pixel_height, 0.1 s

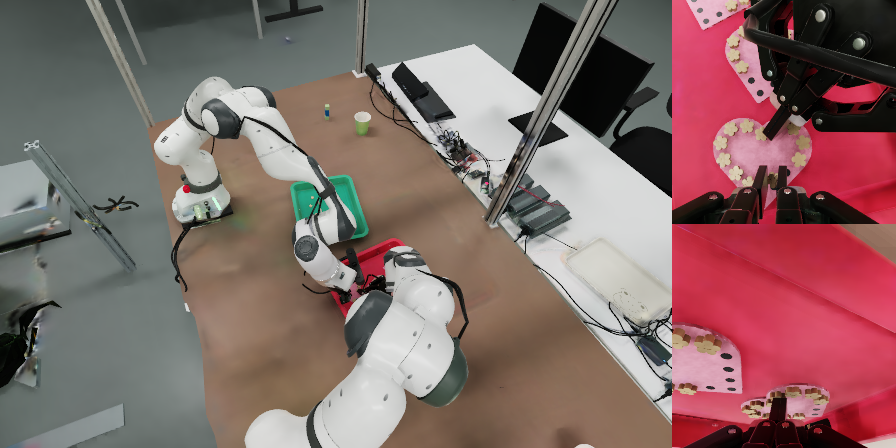R 86 1173 609, -61 70 36, -50 1 -87, 0. L 38 1166 602, 34 94 11, 25 2 -97, 11. Camera 1196, 0 79 61, 100 0 0

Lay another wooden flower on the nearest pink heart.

R361293018500500500501 L349296023498501497489
